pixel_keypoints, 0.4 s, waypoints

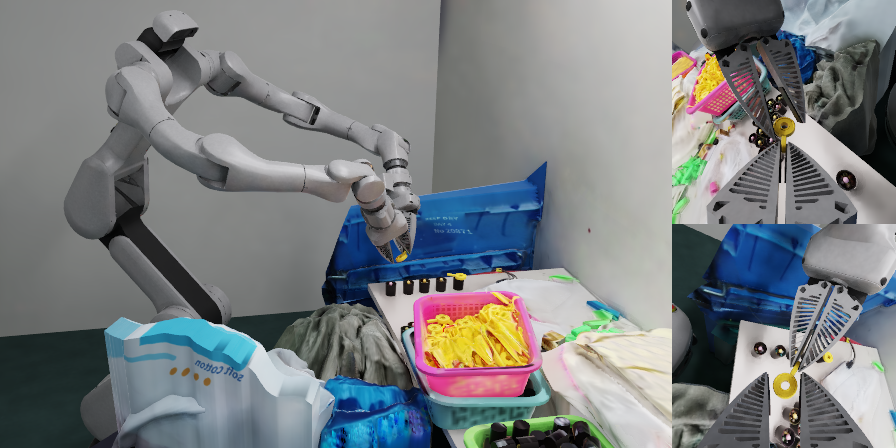R 167 79 1963, 31 54 78, 88 -48 -1, 40. L 189 68 2000, 7 89 -45, -77 33 55, 6. Camera 907, 0 -94 -34

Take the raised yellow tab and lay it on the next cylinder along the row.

R549501485551547487573529485 L564480501567540500572536502
